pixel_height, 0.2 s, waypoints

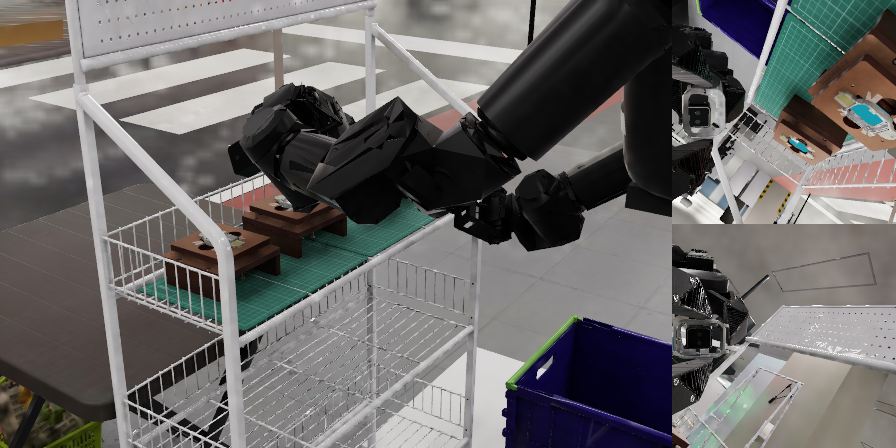R 54 421 1320, -85 -49 -20, -52 67 53, 37. L 45 421 1313, 44 49 76, -29 -72 63, 50. Camera 624, 0 38 93, 100 0 0

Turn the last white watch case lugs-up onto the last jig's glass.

R371155203500500500489 L365157204500500500488
